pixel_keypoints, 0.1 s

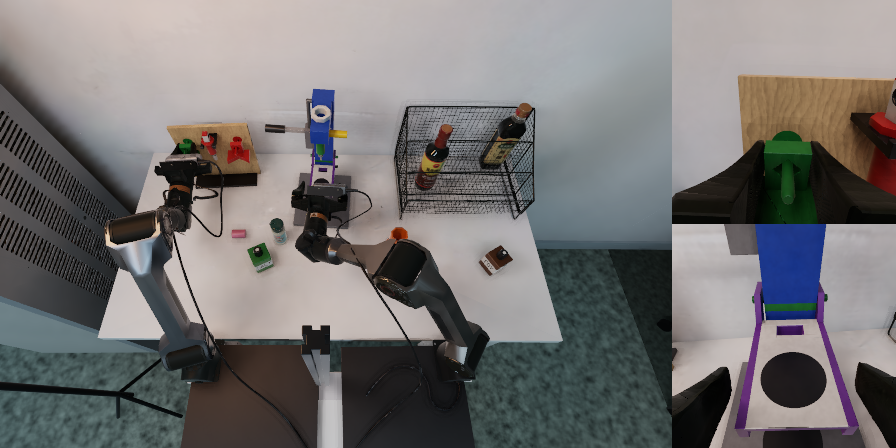R -40 -100 986, 6 -68 73, 100 7 -2, 94. L -410 -208 990, -7 -89 45, 100 -5 5, 30. Camera 965, 2 -46 -89

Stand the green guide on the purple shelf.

R481489500463443500507447500 L346446493358390493345392494
